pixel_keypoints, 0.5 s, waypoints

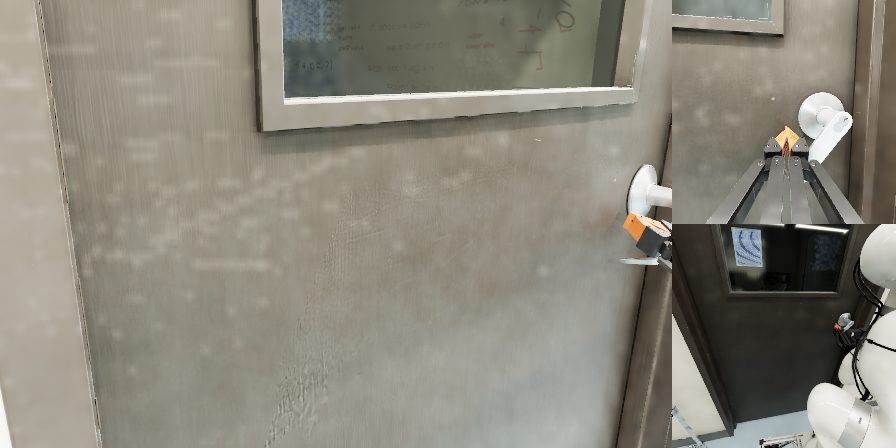R 442 3 787, -53 -51 68, 84 -16 53, 5. Camera 634, 0 -96 -27

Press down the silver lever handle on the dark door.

R867577527790513524800508527
